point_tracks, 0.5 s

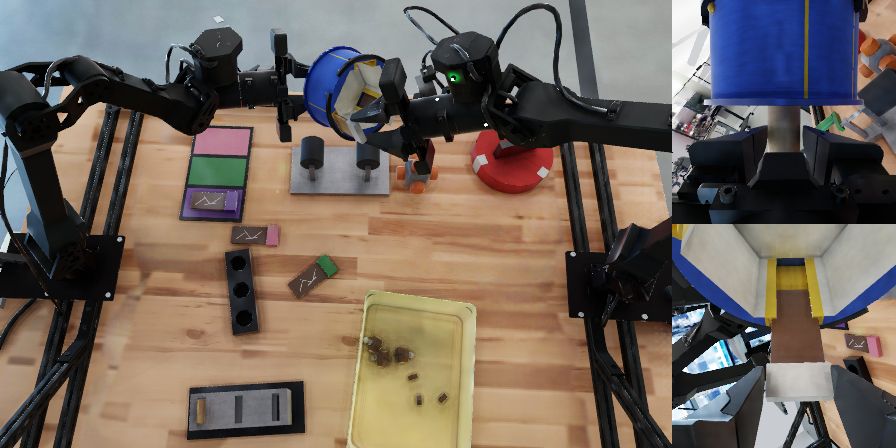R 40 -142 735, -88 5 48, 41 59 69, 37. L -20 -239 843, 97 -13 21, -1 85 53, 30. Camera 863, -1 -37 -93
0: (441.2, 116.8, 0.677)
1: (355.2, 114.8, 0.715)
2: (369.5, 142.5, 0.755)
10: (254.2, 89.6, 0.817)
11: (324.5, 99.1, 0.856)
12: (324.4, 70.1, 0.829)

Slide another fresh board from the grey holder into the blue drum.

0: (435.7, 115.1, 0.685)
1: (355.8, 122.3, 0.736)
2: (360.8, 131.9, 0.750)
10: (254.2, 89.7, 0.817)
11: (324.5, 90.7, 0.848)
12: (324.5, 79.1, 0.837)
